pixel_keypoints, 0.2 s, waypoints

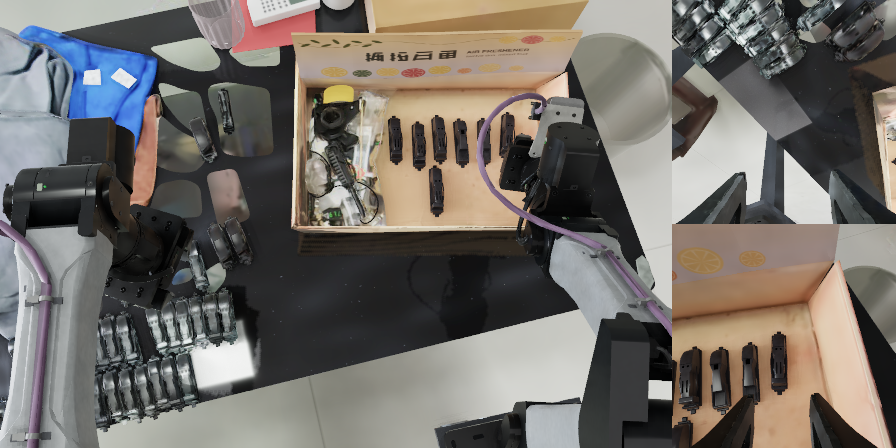R 280 -116 919, 10 -56 82, 99 13 -3, 29. L -193 60 762, 17 32 93, 32 -91 26, 42. Camera 1005, 0 -27 -96

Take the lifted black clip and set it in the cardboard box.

R707452499678388501708393501 L290531500349537501326615499
